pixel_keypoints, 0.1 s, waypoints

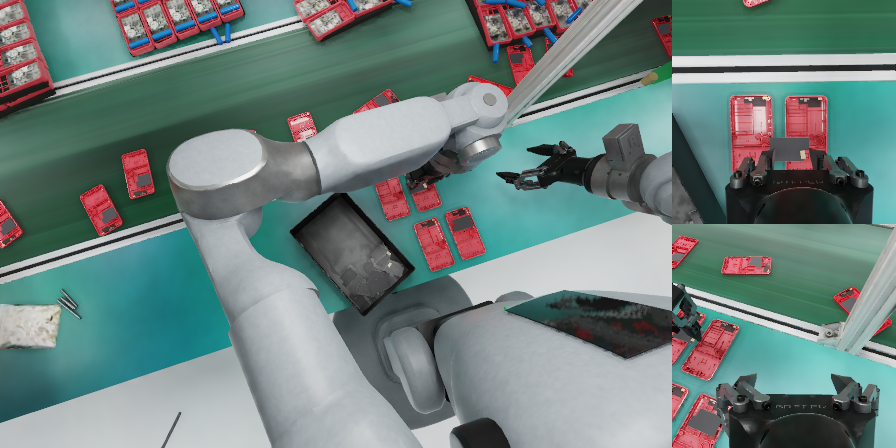R 388 -137 733, -35 -29 89, 79 -60 12, 90. L 194 -91 776, 1 19 98, 95 -30 5, 43. Camera 805, 0 -19 -98

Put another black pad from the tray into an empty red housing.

R728418500656429499695385500 L599400550596424542575433543
